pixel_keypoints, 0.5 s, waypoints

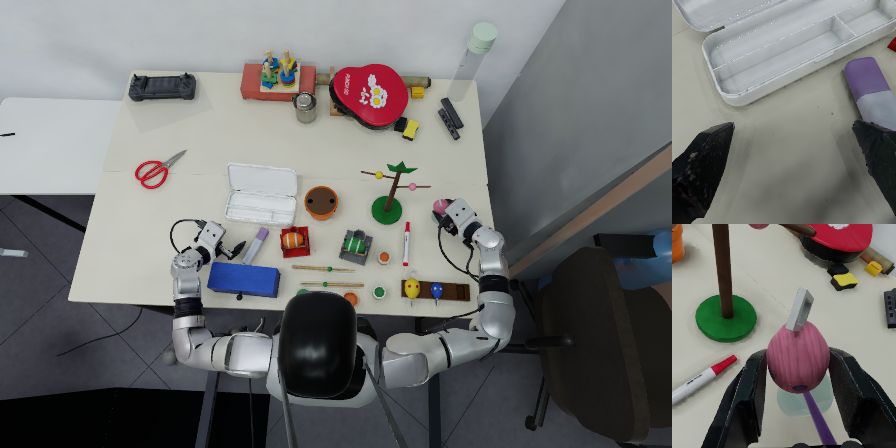R 276 -43 954, -46 -53 71, 73 -69 -3, 40. L -296 31 1024, 44 -43 79, 81 57 -14, 83. Camera 1004, 0 -35 -94

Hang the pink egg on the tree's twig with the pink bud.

R630502505597458490604454495 L364548500
